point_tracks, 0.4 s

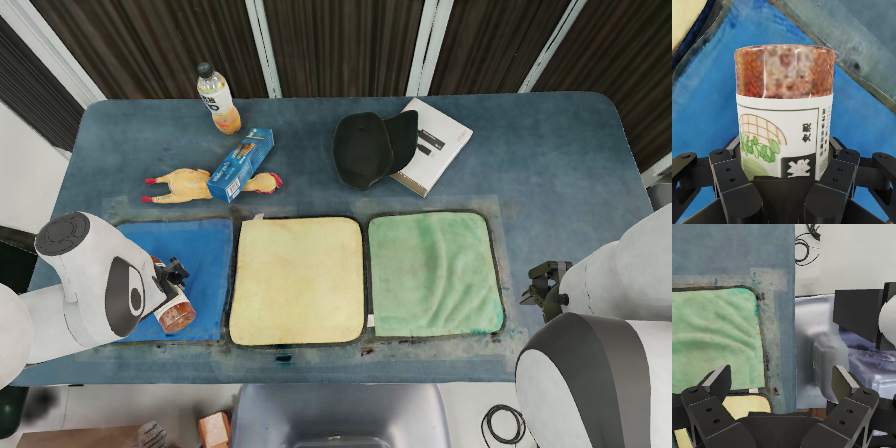R 257 145 511, 1 45 90, -4 89 -44, 85. L -351 146 812, 1 41 91, -78 58 -25, 60. Camera 832, -3 -40 -91
0: (585.4, 314.0, 0.404)
1: (527.2, 296.8, 0.534)
2: (541.9, 379.7, 0.488)
10: (137.7, 278.5, 0.703)
11: (147.7, 307.4, 0.802)
12: (182.0, 283.3, 0.822)

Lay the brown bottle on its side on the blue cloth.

10: (140.6, 276.1, 0.720)
11: (159.9, 298.4, 0.825)
12: (176.8, 286.5, 0.834)
